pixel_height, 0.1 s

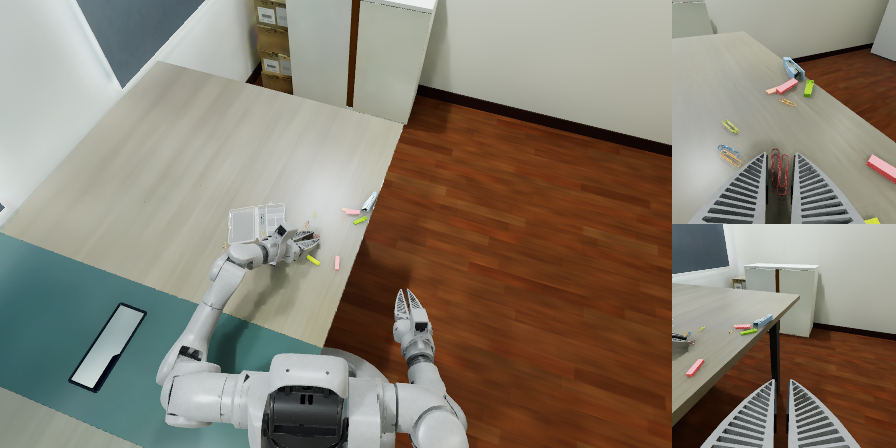R 227 1139 474, -2 41 91, 100 0 2, 12. L -53 1227 716, 61 56 56, 67 0 -74, 27. Camera 1244, 2 85 53, 100 -2 0

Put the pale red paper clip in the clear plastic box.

R405295104500500500499 L313238014499500501492
